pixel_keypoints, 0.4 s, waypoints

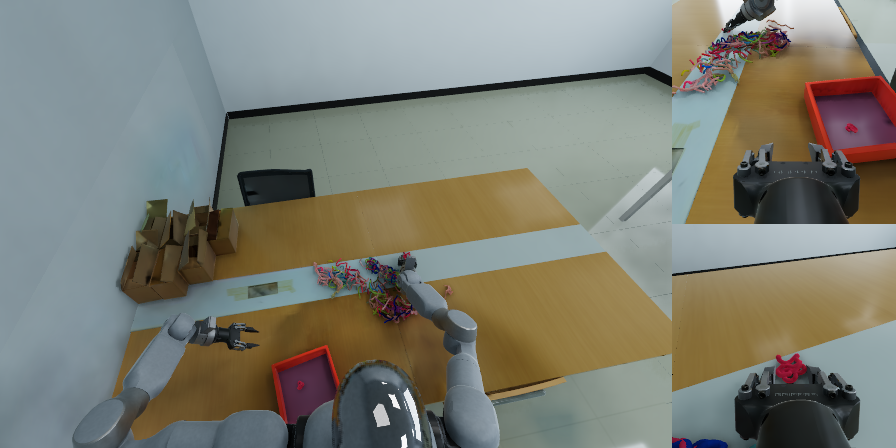R 377 171 1550, 21 -27 94, 97 17 -17, 44. L -309 449 1147, 72 32 61, 21 74 -64, 51. Camera 1308, -3 -65 -76

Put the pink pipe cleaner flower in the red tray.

R571560491568546489572548494 L393666500422686497422655503
